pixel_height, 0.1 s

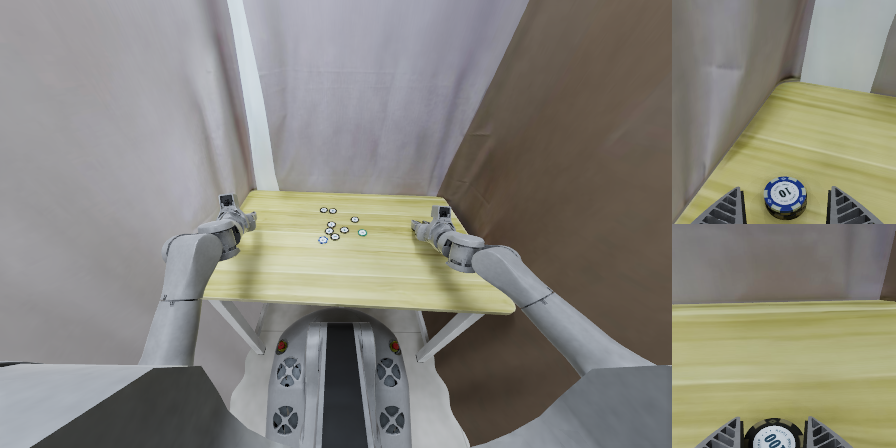R 350 533 594, 9 50 86, 99 0 -10, 36. L -345 490 578, -26 50 83, 95 0 30, 51. Base. Camera 571, 1 68 74, 100 -1 0

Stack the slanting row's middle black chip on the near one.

R419224034500501500489 L246216081500500500501 B500500500
